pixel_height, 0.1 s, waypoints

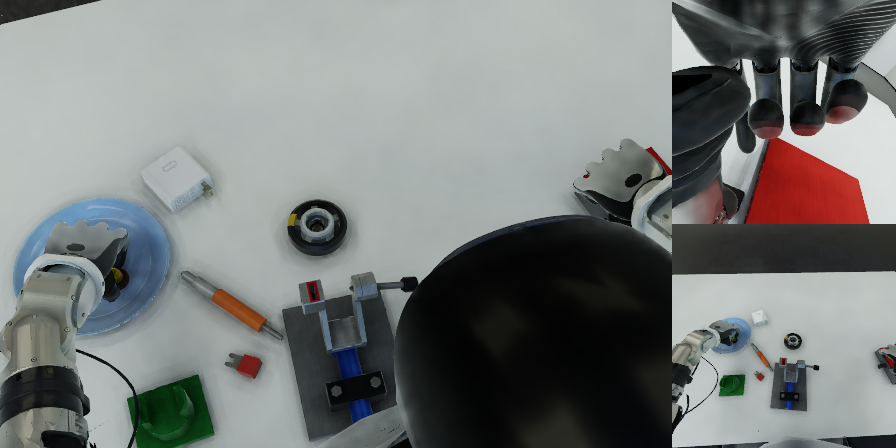R 303 657 398, 23 97 10, 42 -1 -91, 29, tips -6 -69 136, -7 -112 134, 5 -76 88, 19 -80 85, 30 -85 75. L -248 699 338, 0 100 -2, -1 2 100, 24, tips -2 77 134, -4 115 134, 7 79 84, 22 81 85, 36 82 77. Camera 714, 0 86 50, 100 0 0

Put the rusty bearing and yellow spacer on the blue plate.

R607213057500500500498t500500500i500500500l500500500 L114275018501500499476t500500500r500500500
